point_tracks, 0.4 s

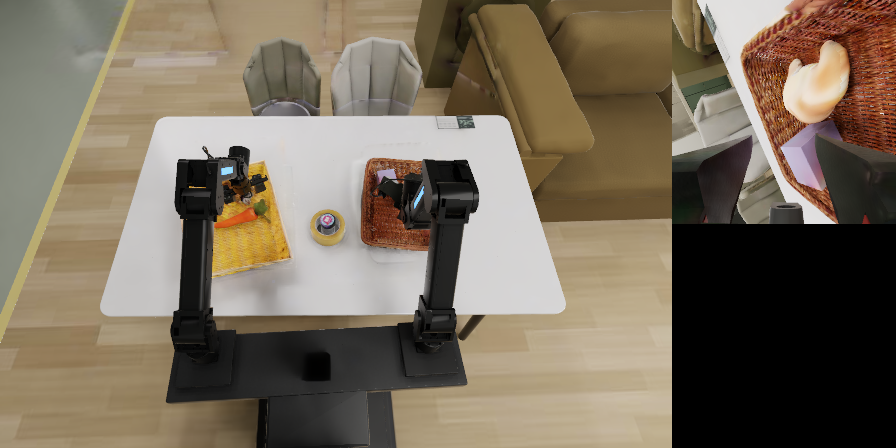R 238 -119 1129, 14 -43 89, -36 82 45, 52. L -310 -99 1218, -12 22 97, -91 36 -19, 71. Camera 1052, 0 -47 -88
0: (412.5, 200.5, 1.022)
1: (415.9, 176.8, 1.113)
2: (405.5, 196.3, 1.146)
10: (240.7, 183.6, 1.102)
11: (233.0, 199.8, 1.209)
12: (258.4, 190.8, 1.227)

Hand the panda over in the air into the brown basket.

0: (413.4, 198.5, 1.008)
1: (417.1, 174.9, 1.099)
2: (406.4, 195.0, 1.131)
10: (240.8, 183.6, 1.102)
11: (233.2, 199.8, 1.210)
12: (258.7, 190.8, 1.227)
